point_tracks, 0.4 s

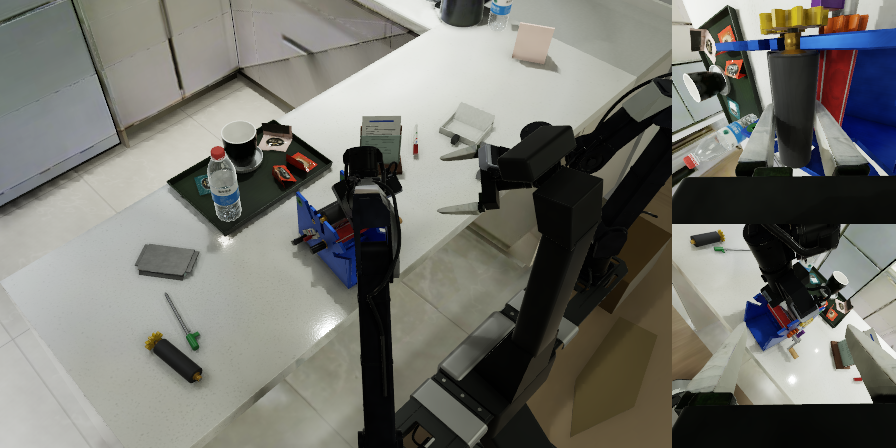R 210 -77 1216, -93 9 37, 3 -95 31, 98. L 23 -35 1371, -19 9 98, 47 88 1, 36. Camera 1148, 0 -66 -75
0: (508.9, 176.6, 1.172)
1: (445.7, 212.8, 1.198)
2: (444.3, 155.8, 1.234)
10: (358.9, 200.7, 1.253)
11: (352.6, 219.1, 1.371)
12: (340.6, 196.4, 1.371)

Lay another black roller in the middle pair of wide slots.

0: (508.9, 176.6, 1.172)
1: (445.8, 213.0, 1.198)
2: (444.3, 155.5, 1.234)
10: (359.4, 206.7, 1.263)
11: (351.8, 221.9, 1.381)
12: (342.7, 204.8, 1.381)
